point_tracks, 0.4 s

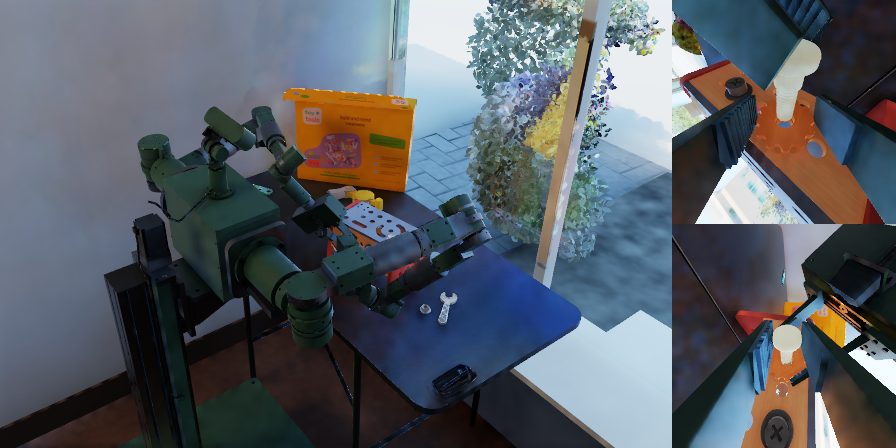R 3 69 1957, -26 -37 89, -3 -92 -39, 24. L 28 48 1992, 67 66 34, -63 26 73, 51. Camera 1287, 0 -83 -56
0: (349.0, 266.8, 1.850)
1: (337.3, 255.8, 1.966)
2: (336.8, 241.5, 1.948)
10: (317.3, 212.9, 1.951)
11: (338.0, 243.8, 2.018)
12: (353.8, 237.7, 1.966)

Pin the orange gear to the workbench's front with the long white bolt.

0: (350.2, 265.9, 1.851)
1: (337.9, 251.1, 1.962)
2: (337.7, 244.7, 1.954)
10: (317.5, 212.8, 1.952)
11: (342.6, 242.0, 2.003)
12: (349.2, 239.5, 1.982)
